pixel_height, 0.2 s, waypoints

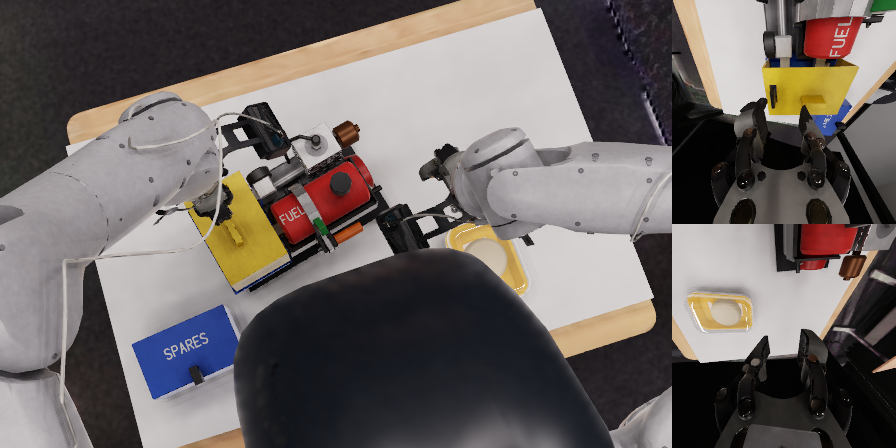R 146 1077 272, -15 96 23, -49 -28 82, 40. L -159 1073 251, 5 100 3, 52 0 -86, 40. Camera 1270, 0 98 20, 100 0 0

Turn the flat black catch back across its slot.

R446184193500500500501 L214188178497500506488
